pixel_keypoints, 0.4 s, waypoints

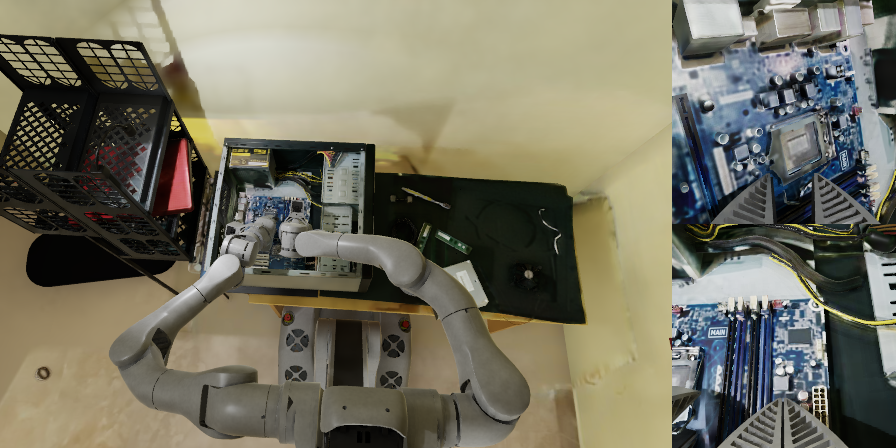R -131 5 1428, -6 -10 99, 99 7 7, 0. L -208 1 1421, 14 -20 97, 22 -95 -23, 28. Camera 1377, 2 -35 -94

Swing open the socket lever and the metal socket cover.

R461508500458502500467502500 L429509501441490502439506500
